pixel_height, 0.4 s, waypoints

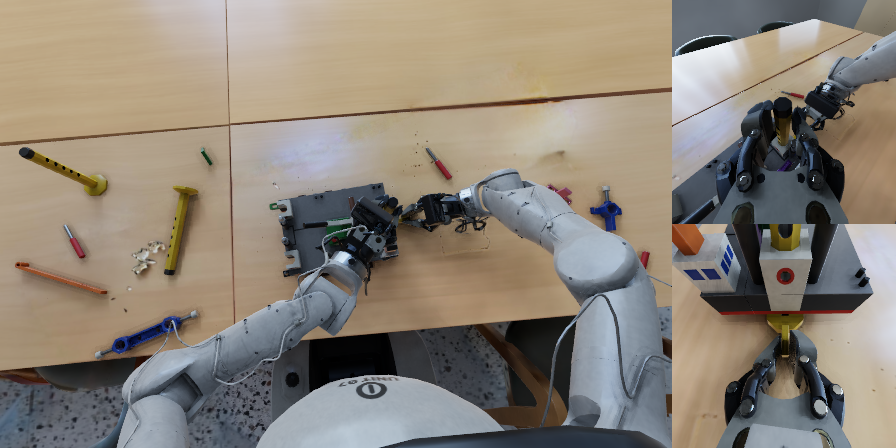R 179 885 199, -88 44 -15, -17 0 99, 10. L 114 706 186, 55 21 81, 83 -2 -56, 23. Camera 909, 0 98 21, 100 0 0

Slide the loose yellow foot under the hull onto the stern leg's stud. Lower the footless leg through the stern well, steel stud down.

R401219024500500500490 L390206204500500500477
